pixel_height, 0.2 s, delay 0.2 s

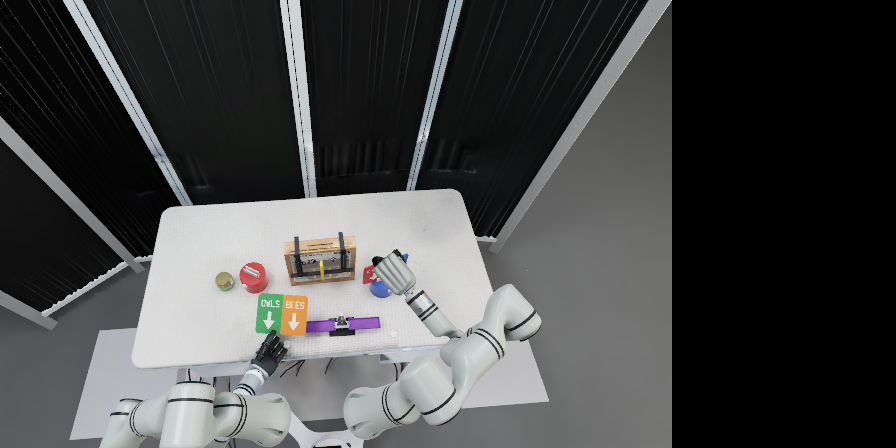R 137 1008 528, -14 79 60, -78 -47 43, 25, tips -16 97 109, -32 119 134, -29 87 77, -41 86 60, -60 81 54. L -198 1126 368, 14 -51 85, -5 85 52, 4, tips 13 98 103, 39 104 132, 36 84 80, 49 85 63, 64 81 53. Camera 1233, -1 83 55, 100 1 0

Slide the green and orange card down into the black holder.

R375253239484511507504t500500500i500500500l500500500 L286319129519511506496t500500500l500500500
